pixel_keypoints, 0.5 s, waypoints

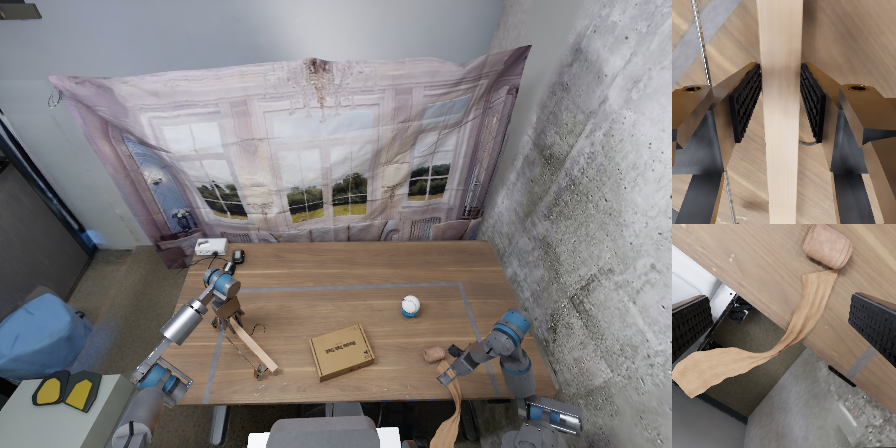R 362 466 1088, -5 53 84, 75 -53 39, 92. L -389 404 1325, -1 68 73, 68 -53 50, 28. Camera 1304, 1 -69 -72

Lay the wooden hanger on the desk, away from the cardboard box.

R626706500601735500623698500 L395639516404657509400662520
